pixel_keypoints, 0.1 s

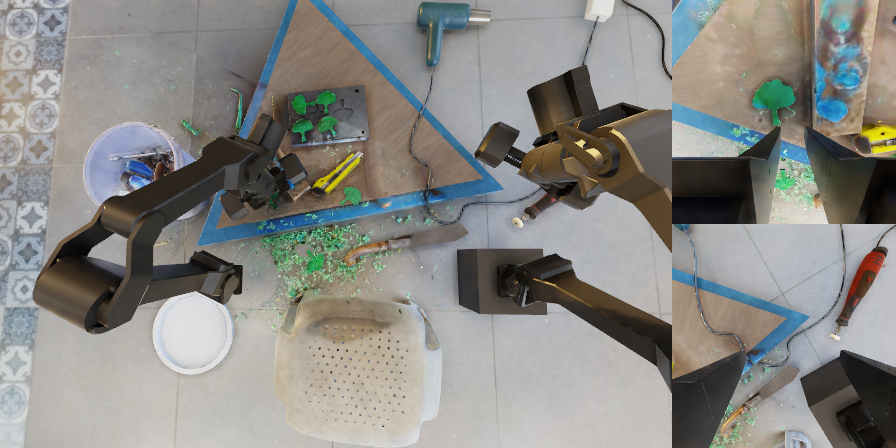R 333 -98 542, 18 -10 98, 86 49 -11, 86. L -149 -70 705, 4 12 99, 85 -53 3, 21. Camera 796, -5 -10 -99

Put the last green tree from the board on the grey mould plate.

R717410500655399500709440500 L420457546441465539430479538
